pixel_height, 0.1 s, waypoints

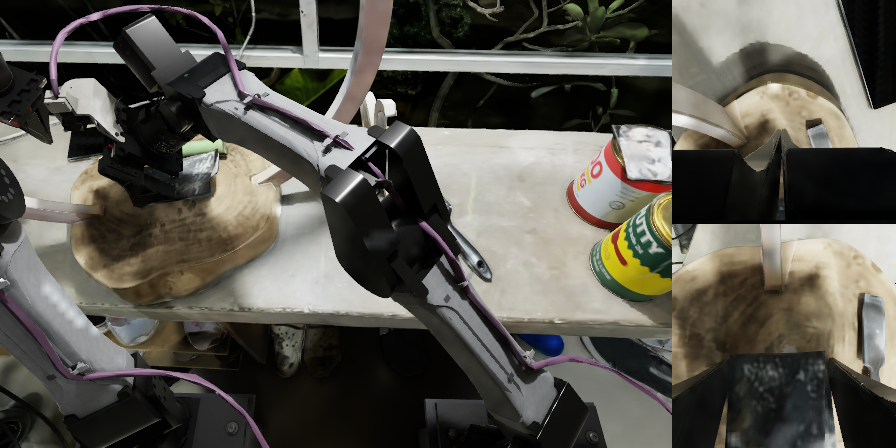R -302 467 338, -82 55 -15, -20 -4 98, 72. L -440 425 389, -35 93 7, 20 1 98, 0. Camera 586, -1 87 49, 100 1 0

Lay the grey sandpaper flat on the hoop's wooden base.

R143191094497498498490 L040136161500499502501
